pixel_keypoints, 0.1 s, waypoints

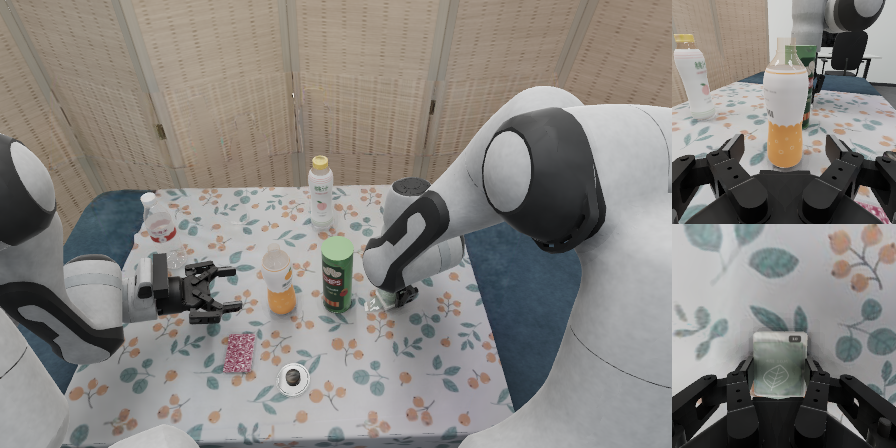R 134 161 982, 0 70 71, 44 64 -63, 49. L -213 136 888, 93 -7 35, 30 68 -67, 85. Camera 832, 0 -70 -71

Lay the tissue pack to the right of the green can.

R562553495553595483559608509 L341605501404627498397566502
